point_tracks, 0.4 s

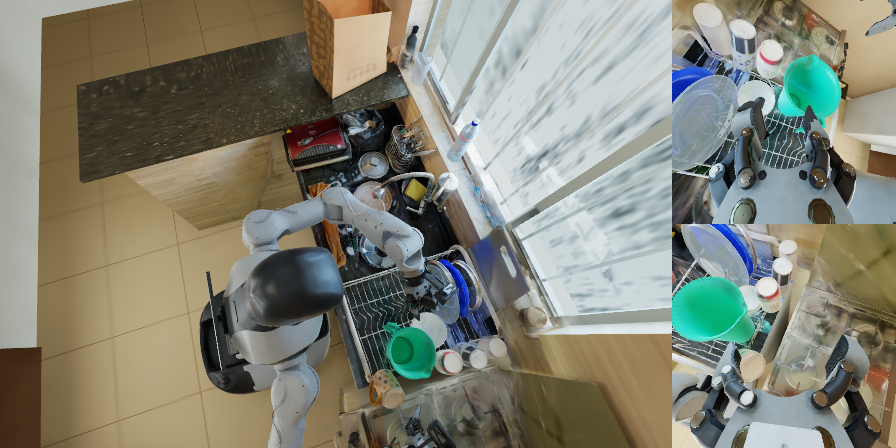R 284 574 918, 65 -28 71, 62 73 -28, 121. L 278 280 1023, 31 90 31, -75 43 -50, 49. Camera 1361, 0 -33 -94
0: (415.1, 457.8, 0.833)
1: (418.0, 402.7, 0.938)
2: (452.7, 447.3, 0.899)
10: (414.1, 280.1, 0.986)
11: (416.4, 318.1, 1.006)
12: (429.6, 305.7, 1.041)

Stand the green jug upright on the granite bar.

10: (418.1, 287.3, 0.982)
11: (419.0, 324.9, 1.005)
12: (432.1, 312.6, 1.039)
